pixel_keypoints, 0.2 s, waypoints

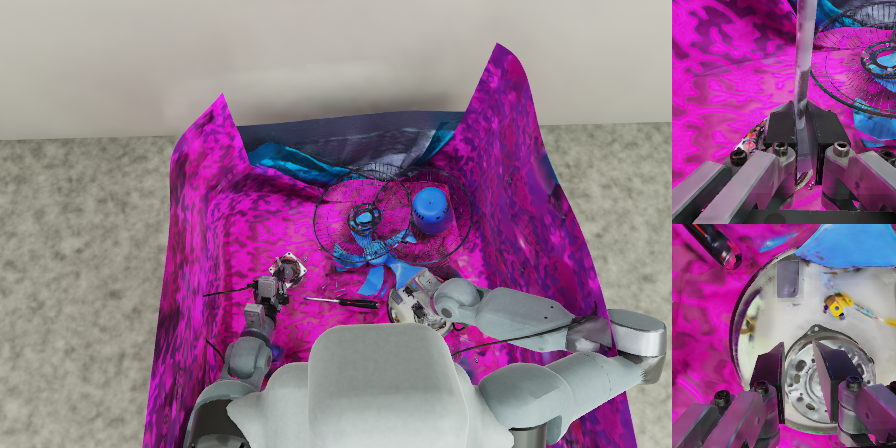R 222 223 1481, -16 18 97, 73 -65 24, 20. L -145 122 1433, 17 -62 77, 98 8 -16, 8. Camera 1583, 0 -31 -95

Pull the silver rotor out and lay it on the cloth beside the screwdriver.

R587615505570625505576613504 L435621490450577497443577496
